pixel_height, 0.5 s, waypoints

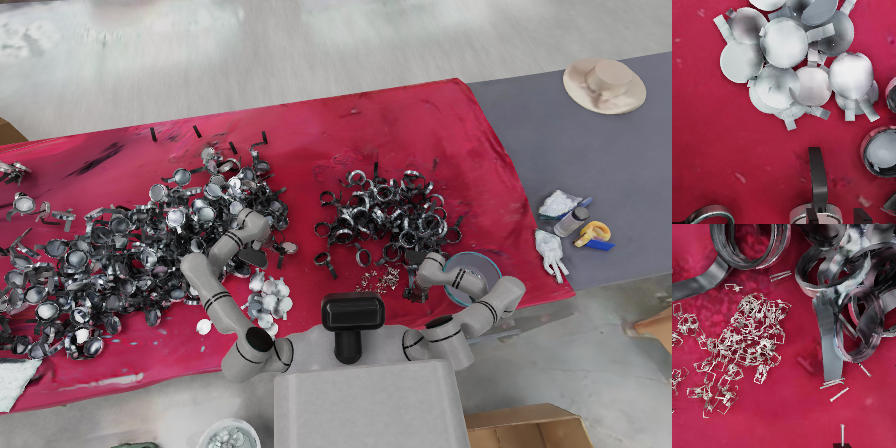R 270 1366 419, -1 100 -1, 100 1 -7, 1. L -230 1288 581, 8 99 15, -90 0 44, 35. Camera 1421, -1 88 47, 100 1 0

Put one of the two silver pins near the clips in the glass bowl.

R425291116501513500499 L271257131496472499529
